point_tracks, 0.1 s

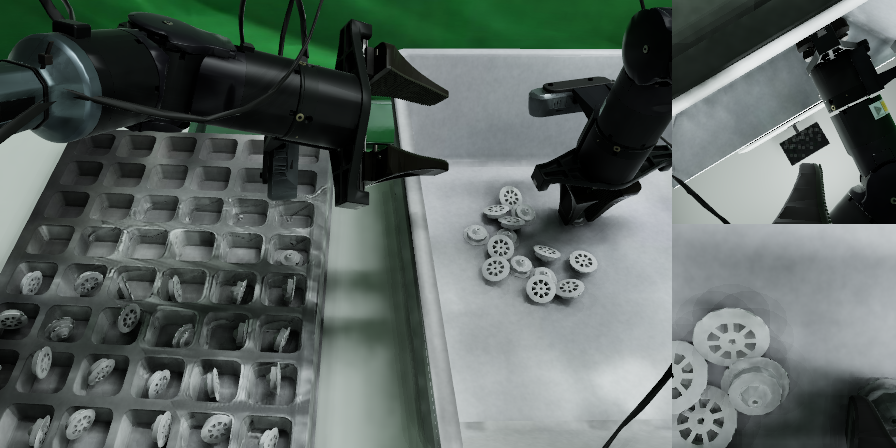R 266 -16 663, -3 59 81, 98 -16 15, 20. L 76 -76 494, 89 11 43, 3 -98 19, 54. Camera 509, 1 -66 -75
0: (624.0, 131.6, 0.566)
1: (562.0, 212.3, 0.660)
2: (594.9, 206.7, 0.666)
10: (293.4, 101.5, 0.441)
11: (428.9, 88.0, 0.501)
12: (429.1, 174.5, 0.486)

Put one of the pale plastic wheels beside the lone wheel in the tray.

0: (622.3, 131.1, 0.566)
1: (566.5, 210.0, 0.662)
2: (587.2, 206.5, 0.666)
10: (293.4, 101.5, 0.442)
11: (428.8, 88.1, 0.501)
12: (429.1, 174.4, 0.486)
